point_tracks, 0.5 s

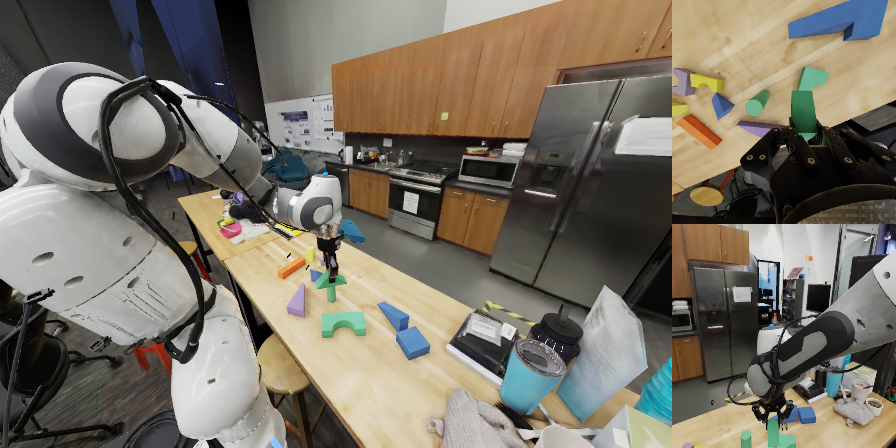R -18 177 758, 3 91 42, 24 40 -88, 35. Camera 688, -5 -90 -44
0: (329.2, 245.4, 0.708)
1: (329.1, 271.2, 0.783)
2: (332.7, 281.1, 0.734)

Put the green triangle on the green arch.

0: (339.0, 263.6, 0.710)
1: (340.2, 290.2, 0.772)
2: (340.7, 294.5, 0.753)
